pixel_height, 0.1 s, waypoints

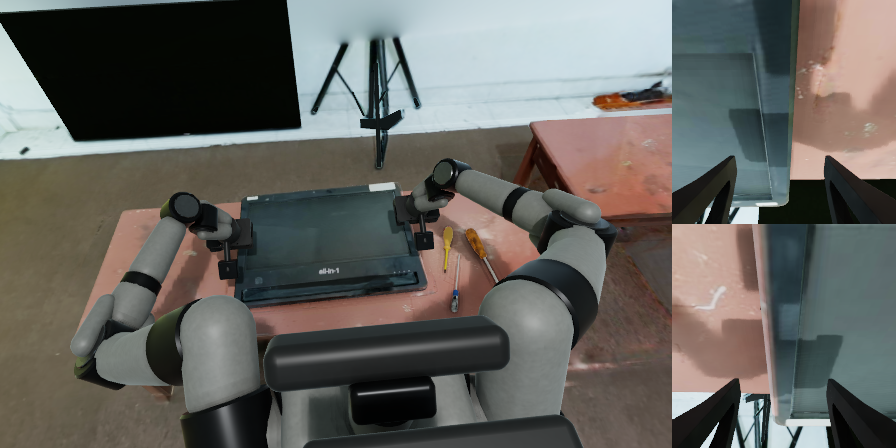R 171 797 658, -4 94 34, -99 0 -11, 55. L -278 793 586, -5 94 34, -99 -2 -10, 56. Camera 893, -2 78 63, 100 3 0

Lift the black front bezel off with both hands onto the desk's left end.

R410222088499501500501 L238245094500500499501
